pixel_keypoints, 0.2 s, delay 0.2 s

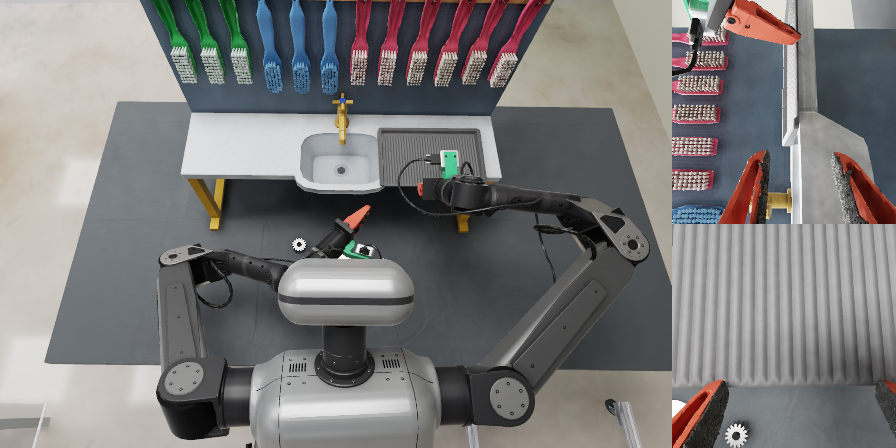R 248 -86 1001, -1 -18 98, 100 1 1, 79. L 66 -28 974, 67 -68 31, -1 41 91, 33. Camera 1172, 1 -41 -91

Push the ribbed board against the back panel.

R613434518578427515620428516 L493535501525490504527473498
